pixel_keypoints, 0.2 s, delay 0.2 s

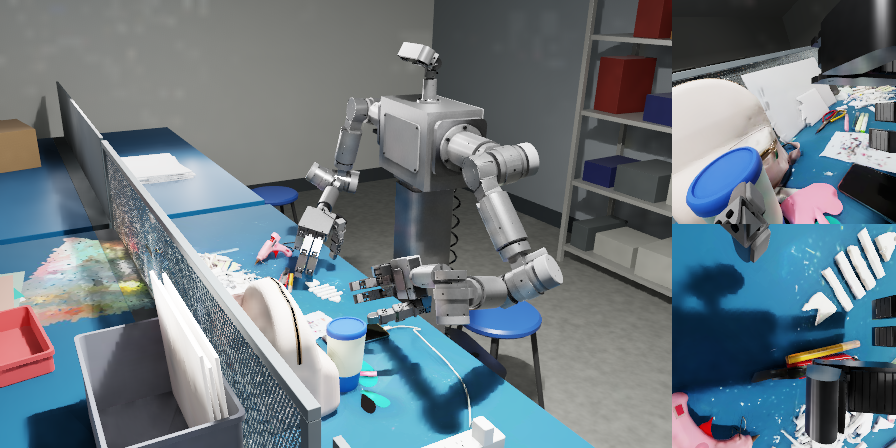R -57 112 1987, 1 90 43, 70 -31 64, 124, tips -60 -28 152, -102 -169 146, -78 -190 142, -6 -90 64. L 68 181 1509, -88 44 -20, -36 -32 87, 129, tips -62 47 147, -95 192 126, -74 219 119, -11 105 32. Camera 855, 0 -94 -34

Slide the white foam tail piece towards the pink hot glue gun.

R483509498470568506493551494t501480495i520530499m519530501r500500500 L571579500517595500542635500
